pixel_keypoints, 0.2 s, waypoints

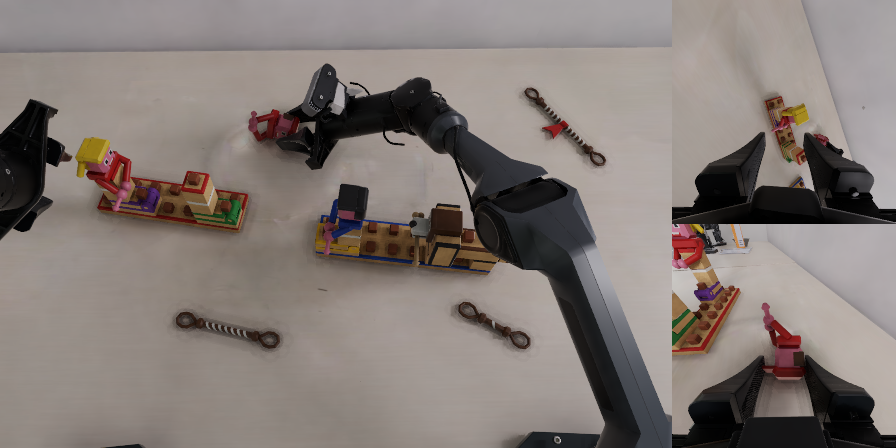R -77 -156 842, -86 6 51, 21 -86 47, 49. L -328 -54 579, -5 -12 99, 44 -89 -9, 50. Camera 698, 0 -47 -88

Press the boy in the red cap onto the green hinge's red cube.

R516335482450363495454345472 L148435500227385500201474500
